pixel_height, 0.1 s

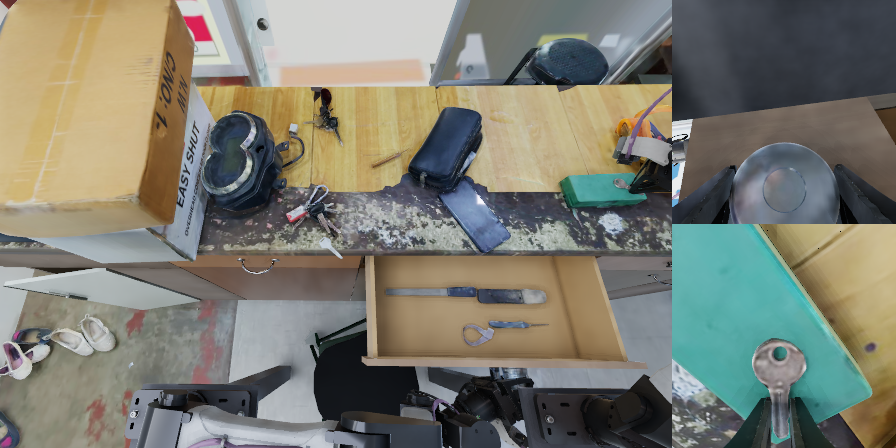R 632 567 310, -1 100 -1, 57 1 82, 9. L 369 703 -73, 90 15 42, -16 99 0, 49. Camera 797, -1 93 37, 100 1 0

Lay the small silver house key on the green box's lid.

R635185233501497502495 L517382094500500500481
